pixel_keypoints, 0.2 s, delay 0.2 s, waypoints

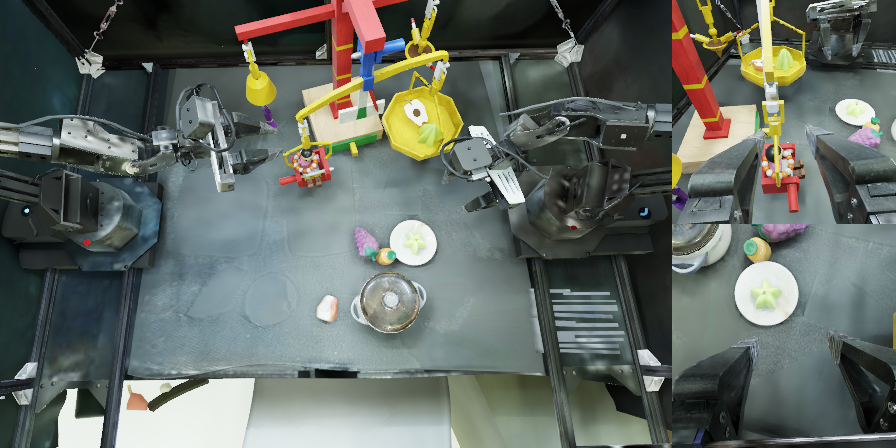R 222 -55 734, -49 45 75, -32 -89 32, 57. L -109 -143 682, 93 -18 31, 27 92 -28, 32. Camera 828, 0 -29 -96

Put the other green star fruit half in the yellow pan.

R654426520617506522596450518 L366389499441395501435361498
